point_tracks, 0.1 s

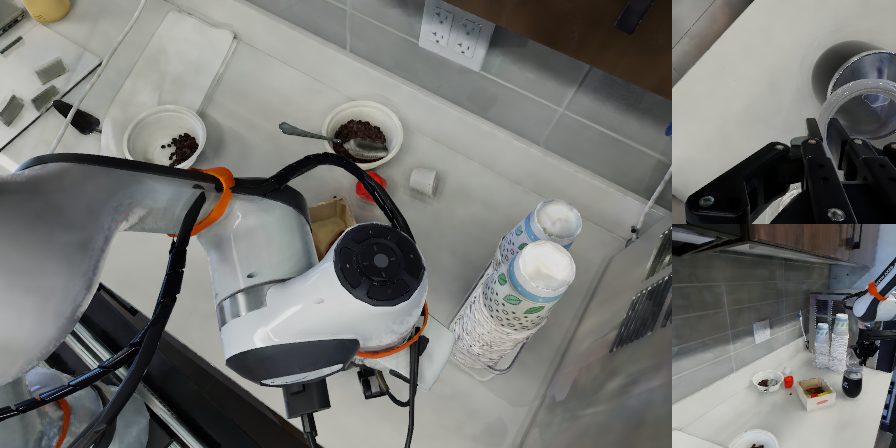R 33 177 693, 0 43 90, -22 -88 42, 9. Camera 852, 0 -45 -89
0: (365.5, 334.0, 0.585)
1: (363.5, 366.7, 0.687)
2: (358.4, 345.2, 0.700)

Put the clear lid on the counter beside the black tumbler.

0: (405.9, 371.5, 0.575)
1: (398.0, 393.3, 0.680)
2: (394.1, 377.9, 0.688)
